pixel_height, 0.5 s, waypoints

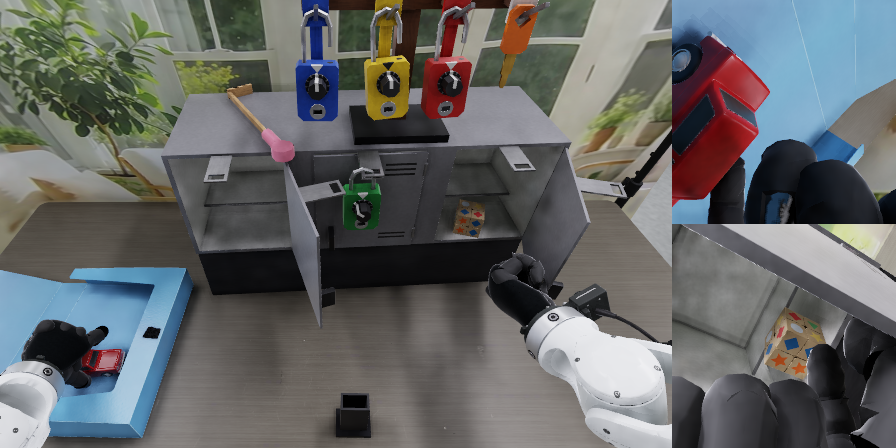R 308 488 411, 64 26 72, 75 2 -67, 11, tips -27 -143 195, -17 -152 189, -16 -120 109, -5 -119 103, 9 -115 89. L -461 666 338, -28 96 4, -16 -9 98, 54, tips -50 141 180, -32 200 181, -9 140 101, 4 137 77, 16 137 66. Camera 697, 0 69 73, 100 0 0

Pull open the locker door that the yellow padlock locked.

R564277208499459498499t500500500r500500500l500500500 L079362032500500500502t500500500i500500500l500500500
